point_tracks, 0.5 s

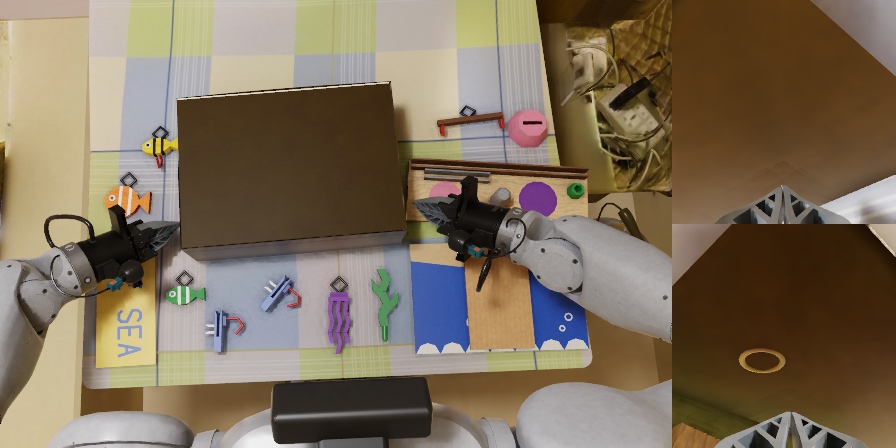R 133 -32 1085, -78 -31 54, -3 -84 -53, 0. L -262 0 1092, 73 -41 55, 3 82 56, 0. Camera 1116, 0 -22 -98
0: (487.0, 227.4, 1.020)
1: (419.1, 209.3, 1.090)
2: (419.5, 198.6, 1.080)
10: (104.9, 256.0, 1.026)
11: (174.3, 228.9, 1.097)
12: (172.2, 218.7, 1.086)

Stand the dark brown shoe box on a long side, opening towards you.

0: (482.9, 227.3, 1.028)
1: (415.1, 210.3, 1.097)
2: (415.1, 199.8, 1.086)
10: (104.8, 255.9, 1.026)
11: (174.1, 228.7, 1.098)
12: (171.9, 218.5, 1.086)
